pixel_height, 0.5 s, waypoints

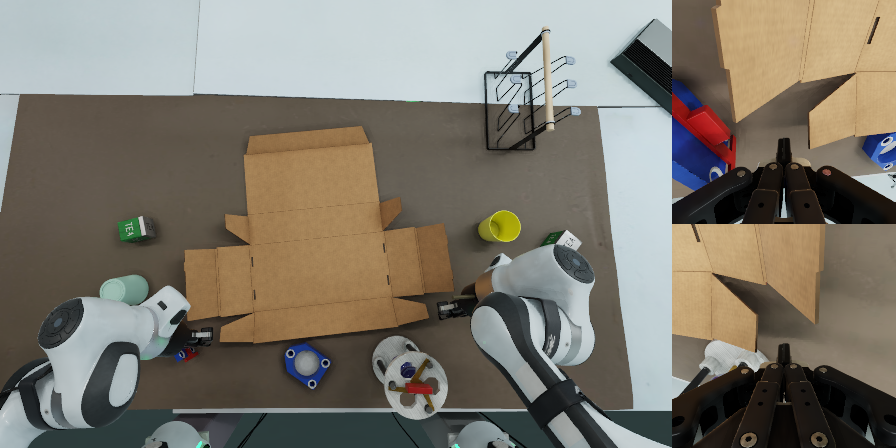R 272 813 -96, -29 90 -32, 95 31 1, 0. L -277 812 -153, 27 93 -25, 96 -23 18, 1. Camera 882, 2 99 15, 100 -2 0

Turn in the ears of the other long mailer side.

R440311042499500500500 L208339043499502504499
